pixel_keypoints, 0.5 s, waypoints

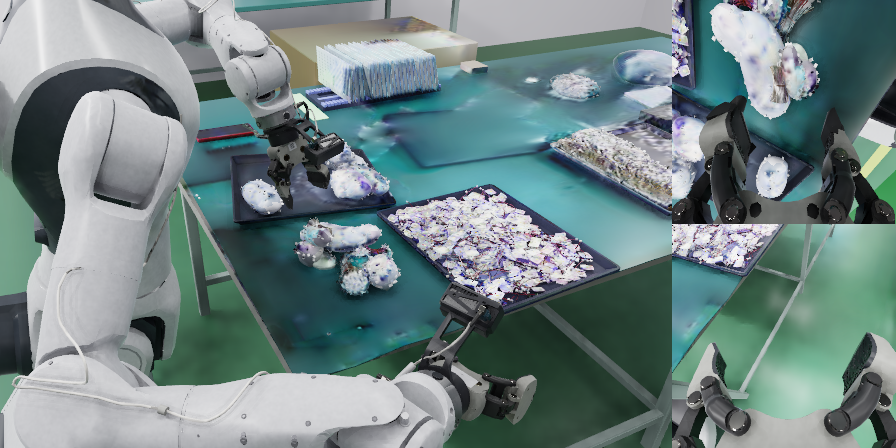R 201 191 774, 62 -7 78, 75 34 -57, 121. L -60 -55 1138, 33 87 36, -73 47 -49, 69. Camera 690, 0 -85 -52

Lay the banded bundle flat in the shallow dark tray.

R608756500 L453379492455482492491449496
